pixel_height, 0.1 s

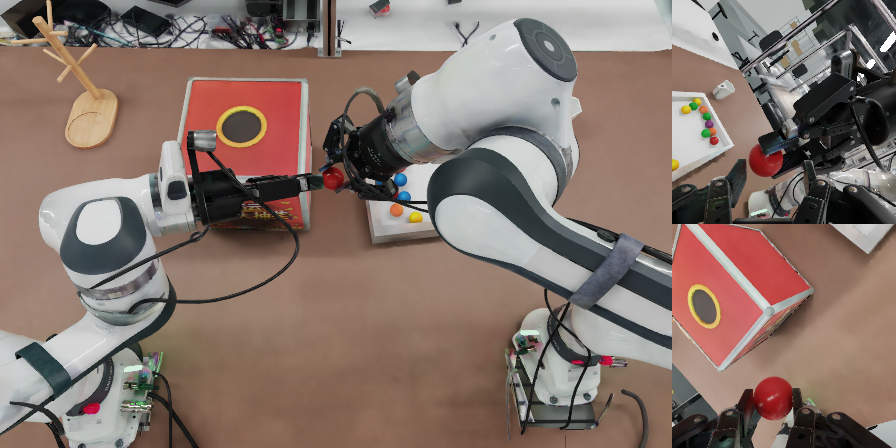R 9 552 309, -52 85 11, 61 46 -65, 35. L -27 545 297, 94 18 29, 31 -82 -48, 52. Camera 1027, 2 92 38, 100 -2 0

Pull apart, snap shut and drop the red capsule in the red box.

R330173486499500502466 L319177477498499501501
